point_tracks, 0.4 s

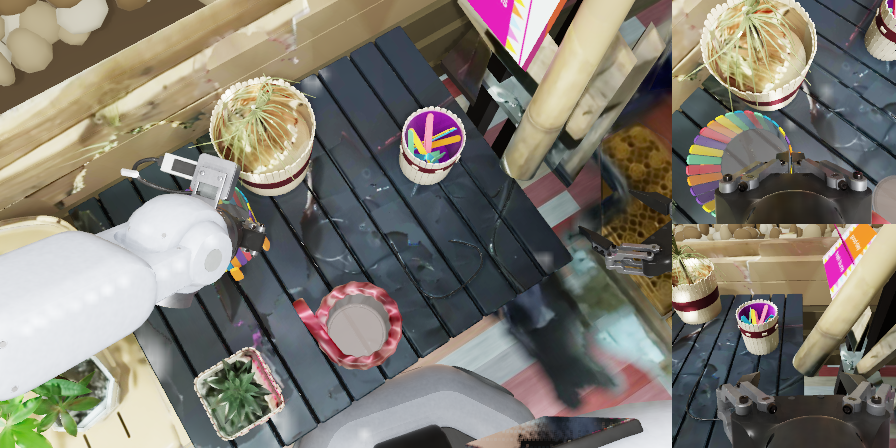R 363 -18 874, -47 -46 76, 82 -54 18, 90. L -123 4 922, 11 -5 99, 95 30 -9, 3. Camera 1036, 0 -28 -96
0: (684.9, 254.3, 0.783)
1: (576.0, 232.4, 0.864)
2: (637.1, 188.7, 0.884)
10: (225.3, 232.3, 0.802)
11: (256.8, 229.4, 0.920)
12: (241.7, 224.6, 0.923)

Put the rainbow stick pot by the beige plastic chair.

10: (177.0, 226.2, 0.811)
11: (212.7, 223.2, 0.930)
12: (199.6, 219.1, 0.931)
